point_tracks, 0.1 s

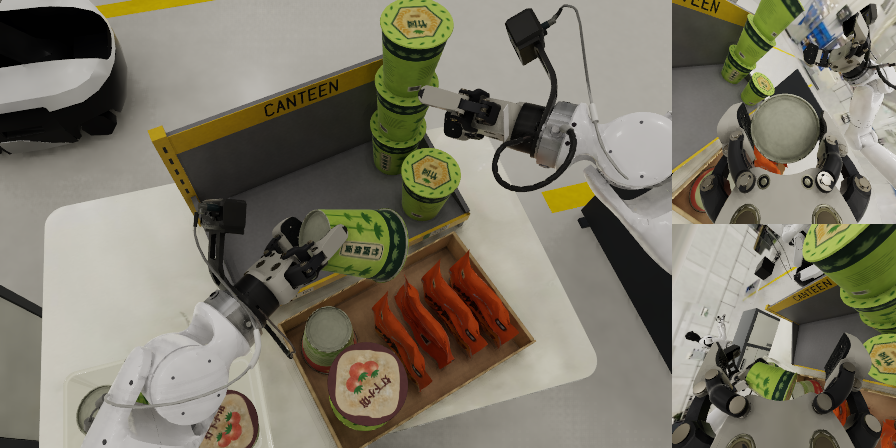R 125 -156 621, -85 -34 40, 44 -2 90, 125. L -19 9 623, 63 -64 44, 58 1 -82, 84. Camera 897, 0 -46 -89
0: (524.7, 127.5, 0.572)
1: (415.7, 91.5, 0.555)
2: (444.4, 114.2, 0.686)
10: (257.5, 295.6, 0.571)
11: (345.3, 231.5, 0.581)
12: (301.2, 229.8, 0.666)

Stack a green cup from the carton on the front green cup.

0: (518.8, 174.0, 0.596)
1: (424.6, 127.0, 0.557)
2: (433.0, 152.0, 0.698)
10: (257.4, 286.5, 0.587)
11: (327.2, 214.5, 0.596)
12: (308.8, 216.9, 0.652)
